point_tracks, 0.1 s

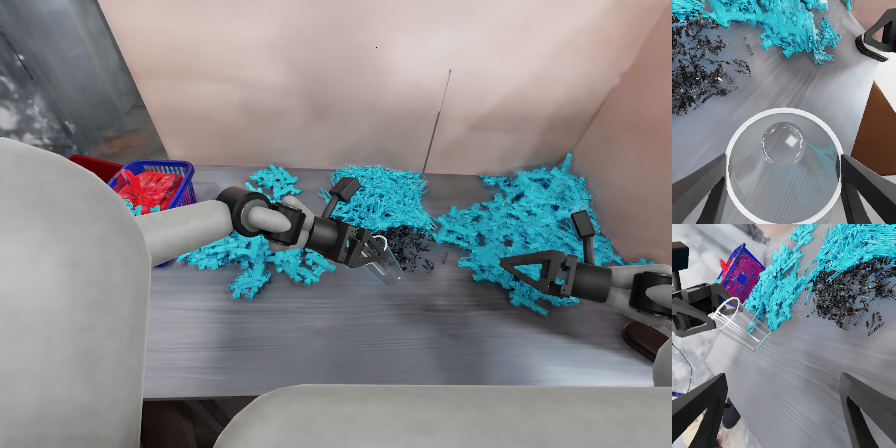R 304 72 581, -82 -17 54, 52 19 84, 71. L 61 48 613, 82 28 50, 48 15 -87, 66. Base. Camera 642, 0 -69 -72
0: (595.0, 283.5, 0.515)
1: (507.3, 263.0, 0.542)
2: (511.4, 267.3, 0.619)
10: (313.4, 232.6, 0.553)
11: (382.7, 255.4, 0.576)
12: (356.6, 245.4, 0.650)
base: (0.000, 0.000, 0.000)

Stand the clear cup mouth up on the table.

0: (626.3, 285.0, 0.490)
1: (527.2, 272.9, 0.537)
2: (539.7, 272.5, 0.605)
10: (326.2, 230.2, 0.547)
11: (388.8, 263.0, 0.579)
12: (362.7, 246.6, 0.649)
base: (0.000, 0.000, -0.001)
